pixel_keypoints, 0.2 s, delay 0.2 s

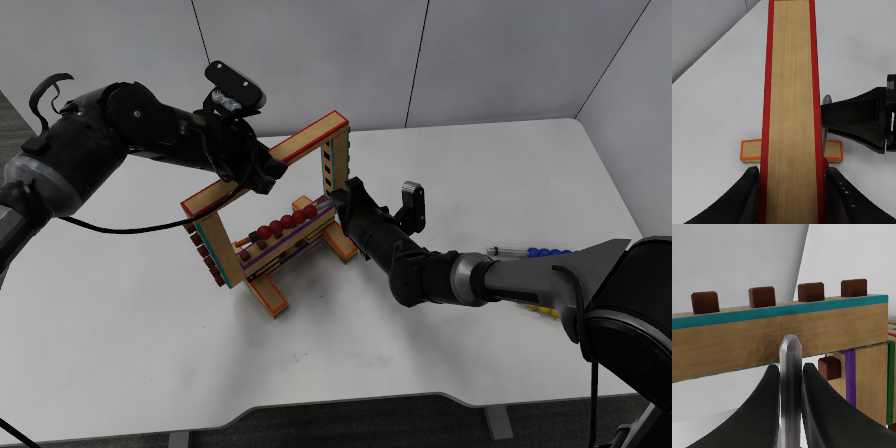R 8 -40 691, -44 -50 75, 18 76 62, 10. L -90 -84 573, 51 5 86, 65 64 -42, 31. Camera 704, -1 -54 -84

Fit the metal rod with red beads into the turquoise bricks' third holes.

R540523496501458502503473493 L364378500438413511430400489
